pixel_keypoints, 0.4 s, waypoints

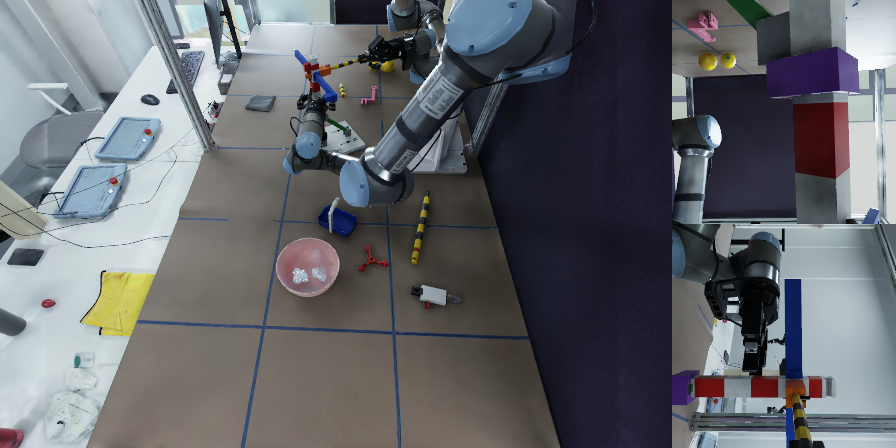R 99 -622 1256, -88 39 -26, -1 -57 -82, 12. L -63 -495 1247, 9 -81 58, -100 -6 7, 57. Camera 1016, -2 -58 -82

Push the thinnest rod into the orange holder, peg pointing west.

R552243499525260495525252503 L479333500472303500494304500
